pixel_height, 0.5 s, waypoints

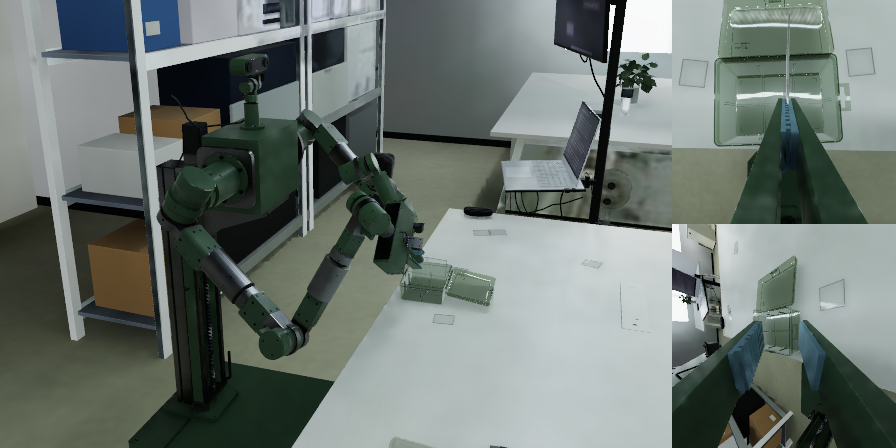R 195 658 1561, 52 67 53, -22 70 -68, 32. L 217 724 1719, 44 89 -15, -33 1 -94, 1. Base. Camera 822, 0 34 94, 100 0 0

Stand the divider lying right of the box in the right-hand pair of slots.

R416258164500500500501 L417262088500500500499 B500500500
